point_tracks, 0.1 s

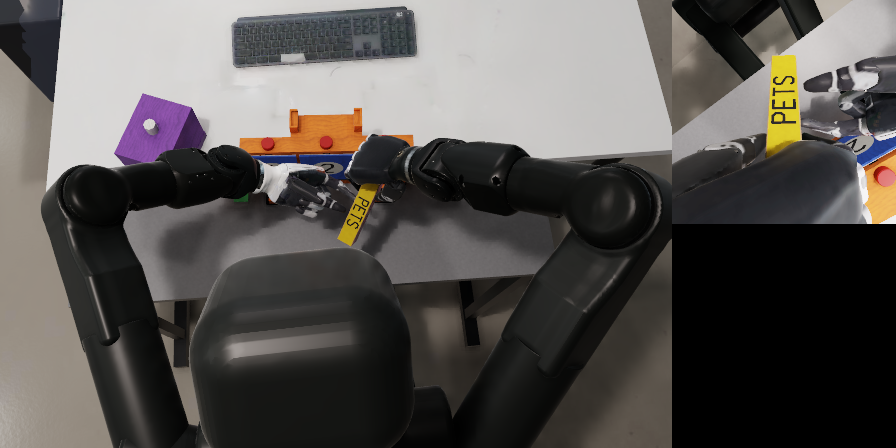R 54 -52 960, -8 49 87, -85 -49 20, 28, tips -22 91 167, -23 139 175, -27 102 120, -46 104 116, -64 103 111. L 19 -34 986, 86 48 -18, 36 -30 88, 52, tips -6 82 166, -6 151 177, 7 100 122, 26 105 118, 44 108 116. Camera 1146, -2 -31 -95
0: (378.4, 149.1, 0.856)
1: (380.7, 199.6, 0.955)
2: (355.9, 185.9, 0.965)
3: (-0.022, 0.091, 0.167)
4: (-0.023, 0.139, 0.175)
5: (-0.027, 0.102, 0.120)
6: (-0.046, 0.104, 0.116)
7: (-0.064, 0.103, 0.111)
10: (288.1, 171.2, 1.008)
11: (354.2, 198.5, 1.018)
12: (339.9, 209.9, 0.954)
13: (-0.006, 0.082, 0.166)
14: (-0.006, 0.151, 0.177)
15: (0.007, 0.100, 0.122)
16: (0.026, 0.105, 0.118)
17: (0.044, 0.108, 0.116)

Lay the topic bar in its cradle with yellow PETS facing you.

0: (378.4, 149.1, 0.856)
1: (373.5, 195.6, 0.958)
2: (363.1, 189.9, 0.962)
10: (292.6, 173.2, 1.004)
11: (359.5, 200.1, 1.017)
12: (344.1, 212.9, 0.948)
13: (-0.006, 0.083, 0.166)
14: (-0.006, 0.150, 0.177)
